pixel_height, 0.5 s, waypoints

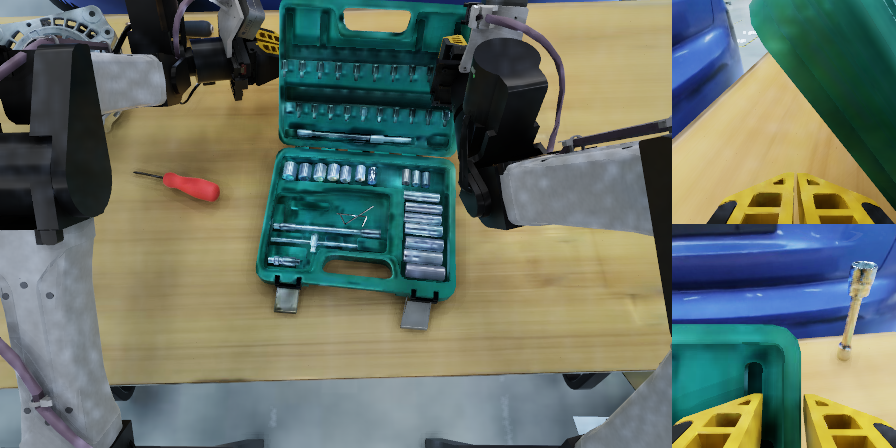R 160 438 433, 7 21 98, 100 2 -7, 19. L -79 505 490, 93 21 31, 32 0 -95, 0. Camera 578, -1 92 40, 100 1 0

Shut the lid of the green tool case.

R471035162504500497488 L298060065498499501500
